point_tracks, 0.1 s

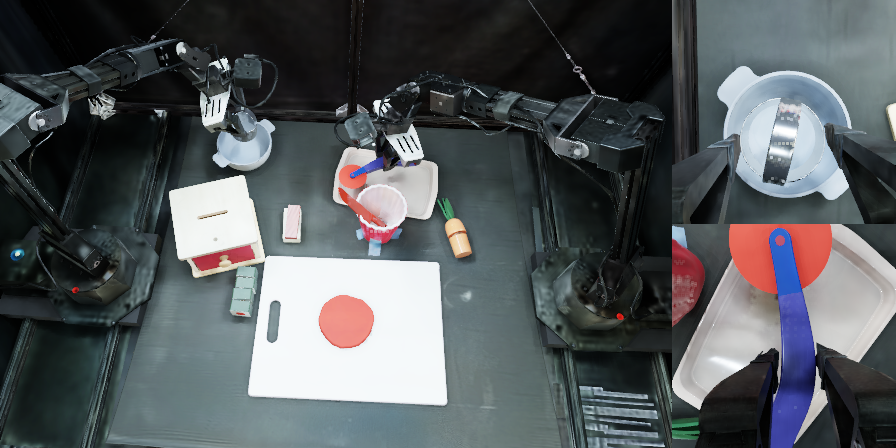R 100 -131 1040, -24 51 83, -35 -84 41, 24. L -195 -215 1036, 42 38 83, 3 90 -43, 55. Camera 958, 1 -43 -90
0: (403.7, 123.0, 0.940)
1: (387.8, 169.9, 1.031)
2: (379.6, 153.5, 1.049)
10: (206.6, 86.1, 0.937)
11: (242.0, 135.8, 1.020)
12: (243.8, 106.7, 1.052)

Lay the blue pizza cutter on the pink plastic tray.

0: (410.1, 128.9, 0.956)
1: (391.3, 170.1, 1.051)
2: (387.6, 162.6, 1.060)
10: (207.2, 86.5, 0.937)
11: (242.9, 128.3, 1.029)
12: (243.8, 115.1, 1.044)
